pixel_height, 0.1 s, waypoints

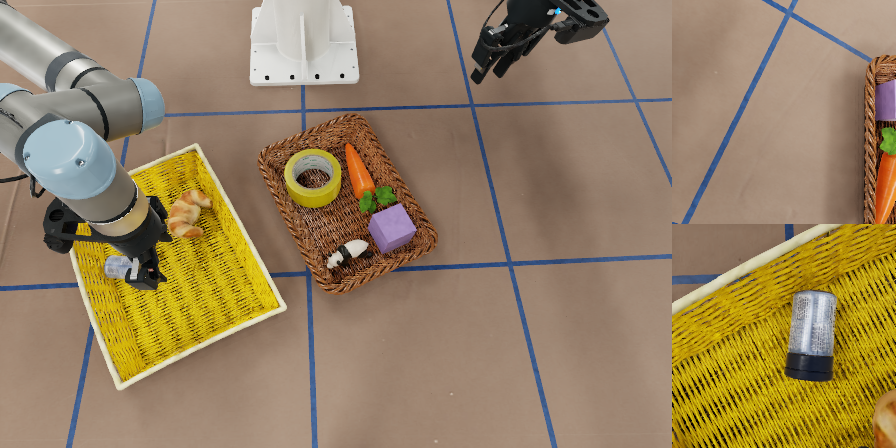R -277 696 258, -1 100 0, -3 0 100, 70. L 281 564 559, -21 97 -11, -84 -24 -49, 56. Camera 803, 2 90 43, 100 -3 0

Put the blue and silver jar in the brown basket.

R125254113500507499501 L489075238500500500499
